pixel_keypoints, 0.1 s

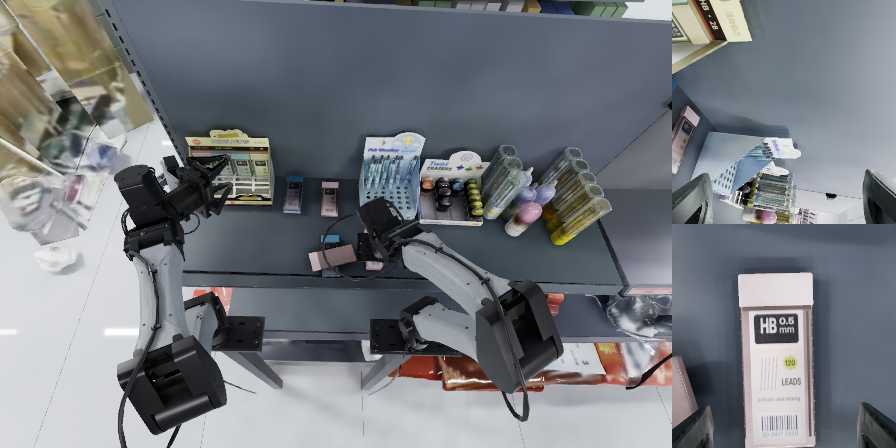R 107 63 878, -2 11 99, 100 3 2, 71. L -238 -108 745, 55 -58 60, 14 -64 -75, 75. Camera 844, 3 -50 -87

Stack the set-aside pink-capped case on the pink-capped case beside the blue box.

R550536509522536508560538509 L344471500387397497392450503
